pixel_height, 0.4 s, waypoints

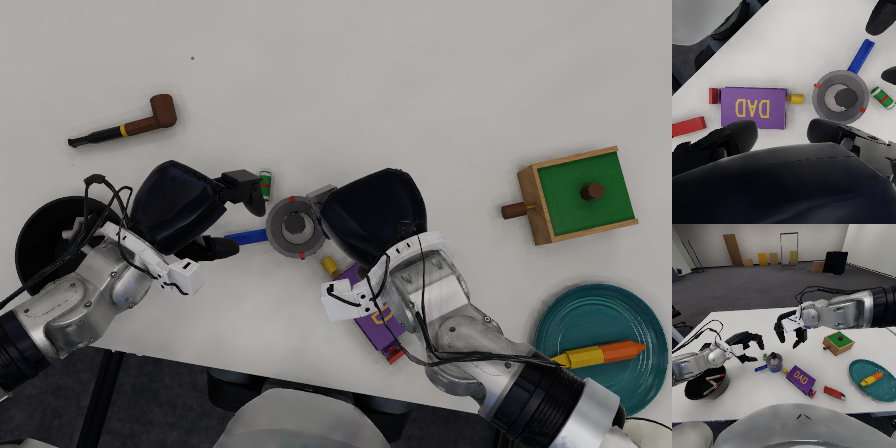R 13 555 31, -18 95 -27, -62 10 77, 38, tips -20 57 120, -21 109 120, -53 46 56. L -103 615 59, 51 84 -16, 59 -21 78, 38, tips 9 61 124, 14 113 123, 51 52 62. Camera 751, 0 99 10, 100 0 0

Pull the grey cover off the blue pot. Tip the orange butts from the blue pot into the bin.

R301222176524477488506t500502500i500499500 L232227134488463493507t500501500i500499500
